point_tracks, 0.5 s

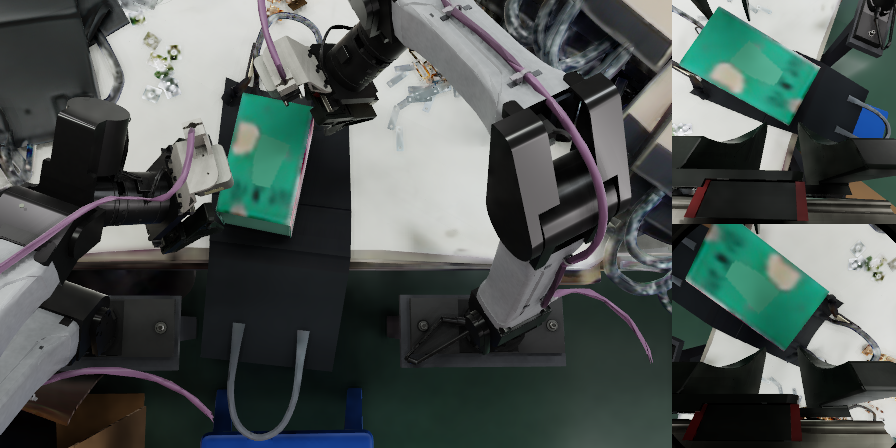R -21 -144 795, -62 43 66, -44 -88 17, 51. L -155 -20 767, 72 -5 69, 31 92 -25, 49. Camera 852, 7 -16 -99
0: (381.4, 55.5, 0.716)
1: (331.5, 136.0, 0.789)
2: (307.8, 89.2, 0.801)
10: (117.8, 211.9, 0.684)
11: (218.3, 233.7, 0.758)
12: (204.0, 183.1, 0.776)

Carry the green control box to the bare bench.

0: (365.3, 74.7, 0.718)
1: (316.2, 154.3, 0.789)
2: (292.9, 107.9, 0.802)
10: (138.0, 207.2, 0.714)
11: (232.7, 227.6, 0.789)
12: (217.8, 179.2, 0.806)
